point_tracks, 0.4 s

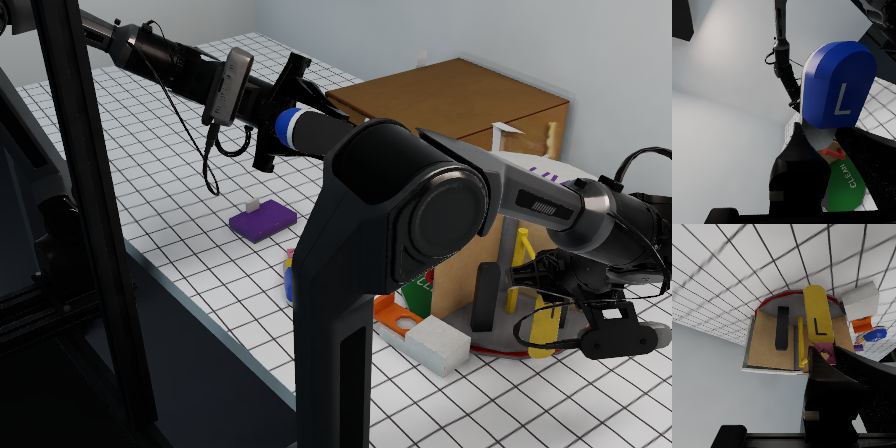R 245 67 792, -5 24 97, -99 9 -7, 20. L -10 -103 813, 80 41 -44, -34 91 22, 42. Camera 626, 0 -85 -53
0: (597.3, 263.8, 0.676)
1: (570.7, 281.9, 0.793)
2: (536.5, 285.3, 0.791)
10: (250.0, 100.2, 0.866)
11: (318.4, 159.7, 0.820)
12: (336.9, 108.8, 0.806)

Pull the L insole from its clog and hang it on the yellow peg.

0: (593.4, 262.4, 0.691)
1: (558.8, 281.5, 0.808)
2: (541.8, 282.1, 0.807)
10: (250.1, 100.3, 0.866)
11: (320.2, 155.3, 0.819)
12: (335.4, 113.5, 0.808)
